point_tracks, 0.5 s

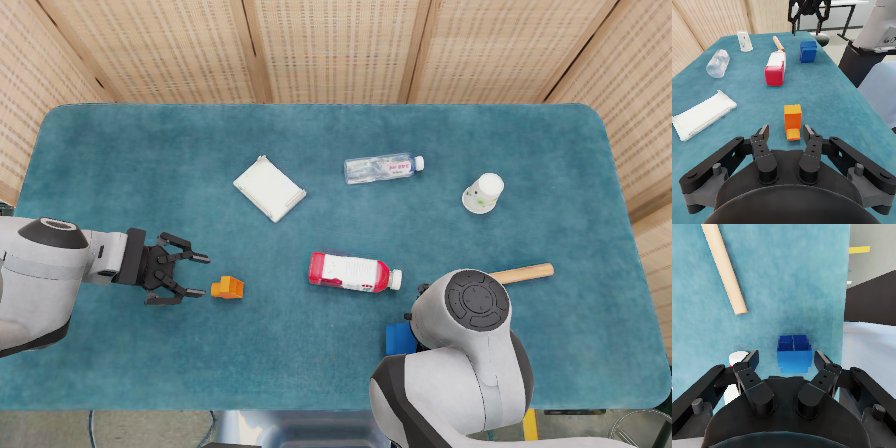R 153 196 752, 0 35 94, -8 93 -35, 85. L -270 103 812, 77 24 59, -5 95 -32, 55. Camera 870, 1 -35 -94
0: (434.3, 323.3, 0.640)
1: (420.1, 302.7, 0.770)
2: (419.4, 361.4, 0.734)
10: (135.2, 264.7, 0.741)
11: (196.4, 295.0, 0.799)
12: (202.5, 257.5, 0.824)

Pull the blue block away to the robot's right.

0: (434.9, 331.0, 0.630)
1: (419.5, 309.4, 0.761)
2: (419.6, 369.2, 0.723)
10: (131.2, 268.2, 0.724)
11: (193.1, 300.5, 0.782)
12: (200.0, 262.4, 0.808)
